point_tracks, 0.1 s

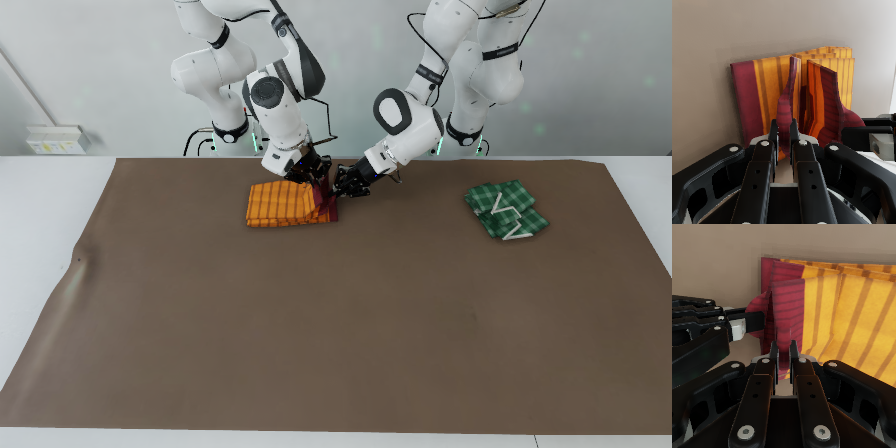R -56 -114 1045, 23 43 87, -96 27 13, 12. L -6 -84 1077, -74 47 48, -67 -46 -58, 12. Camera 879, 1 -59 -81
0: (301.8, 157.1, 0.940)
1: (320.9, 181.0, 1.043)
2: (310.0, 184.2, 1.047)
10: (366.8, 171.3, 1.019)
11: (330.0, 191.3, 1.068)
12: (337.6, 196.9, 1.086)

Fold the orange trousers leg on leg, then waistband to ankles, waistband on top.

0: (302.1, 159.0, 0.939)
1: (319.5, 182.8, 1.043)
2: (312.6, 184.9, 1.045)
10: (366.3, 170.8, 1.021)
11: (331.0, 191.7, 1.074)
12: (335.9, 195.4, 1.085)
